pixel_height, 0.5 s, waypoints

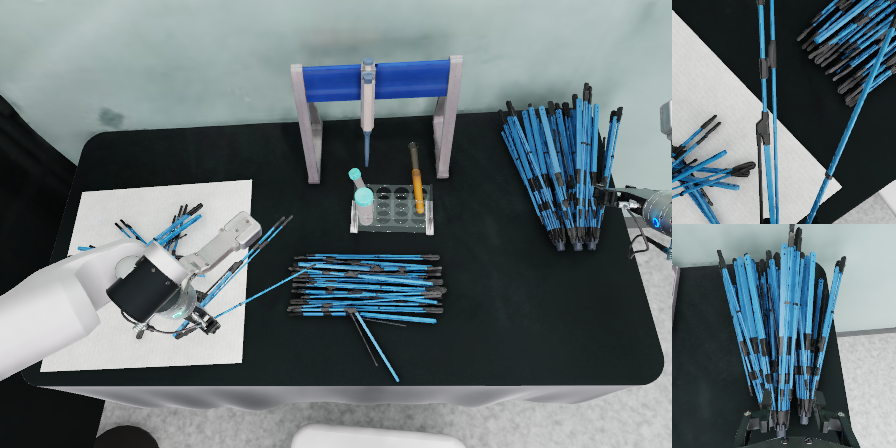R 398 694 366, 4 77 64, 100 2 -9, 40. L -296 749 190, -9 99 10, 75 13 -65, 37. Camera 876, -8 90 42, 100 9 0

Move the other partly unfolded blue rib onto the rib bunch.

R617191182500500500499 L267301106498565501463
